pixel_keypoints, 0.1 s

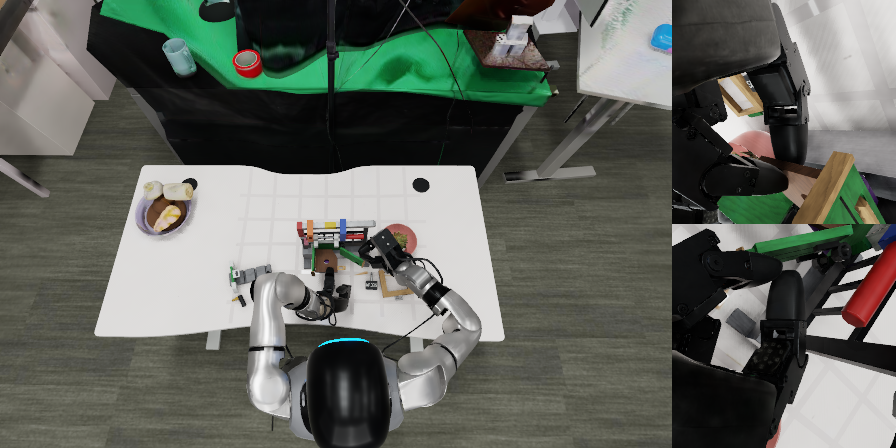R 71 87 996, -90 22 38, 11 -73 67, 0, tips -7 85 123, 3 94 122, -44 50 62. L -15 131 1009, 17 -90 39, -4 -40 -91, 5, tips -13 -82 122, -11 -96 122, -52 -47 58. Camera 1077, -2 -42 -91

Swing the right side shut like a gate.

R564540497523557496523548497t500500500 L487632500495568504495570496t500500500i500500500
